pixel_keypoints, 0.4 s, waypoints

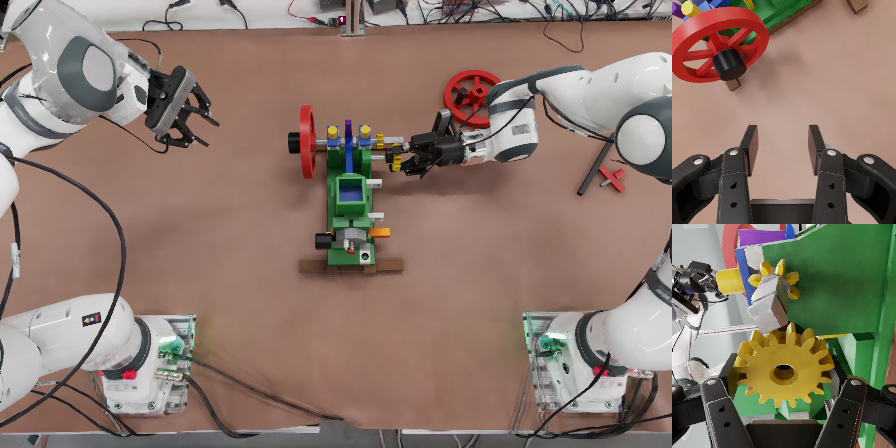R 145 -161 1017, -98 18 -8, 1 46 89, 69. L -274 -195 861, 45 30 84, -46 89 -7, 43. Camera 1042, -3 -33 -94

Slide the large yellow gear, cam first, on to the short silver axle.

R599394501555396519553413483 L327318500366381500378347500
